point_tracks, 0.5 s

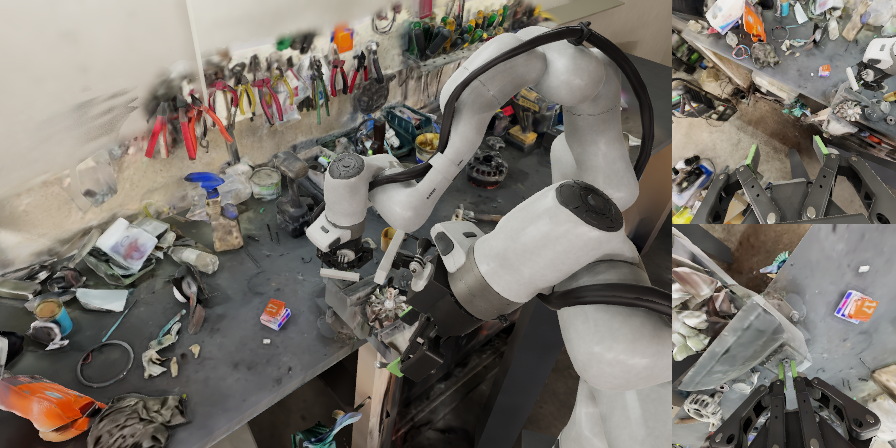R 20 116 1216, 0 66 75, -100 -4 4, 13. L 91 175 725, -47 57 68, 29 -62 73, 88. Camera 997, 1 -77 -64
0: (345.1, 240.2, 1.126)
1: (351.1, 272.1, 1.216)
2: (337.6, 271.5, 1.217)
10: (450.7, 307.5, 0.644)
11: (405.8, 317.2, 0.764)
12: (391.1, 377.0, 0.686)

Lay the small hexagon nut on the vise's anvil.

0: (344.8, 240.5, 1.127)
1: (353.8, 272.1, 1.217)
2: (334.1, 271.2, 1.218)
10: (450.7, 307.5, 0.644)
11: (405.8, 317.2, 0.764)
12: (391.1, 377.1, 0.686)
